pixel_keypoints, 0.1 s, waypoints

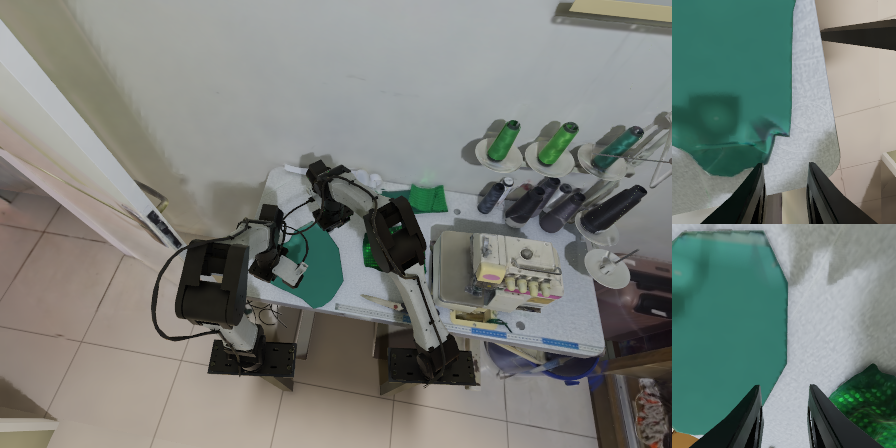R -11 10 1078, -3 47 88, 84 -47 28, 31. L -179 136 1006, -4 48 88, -43 78 -45, 29. Camera 1047, 1 -48 -88

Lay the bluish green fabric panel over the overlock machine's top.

R497476505492513505502503503 L431547503433586500443561504
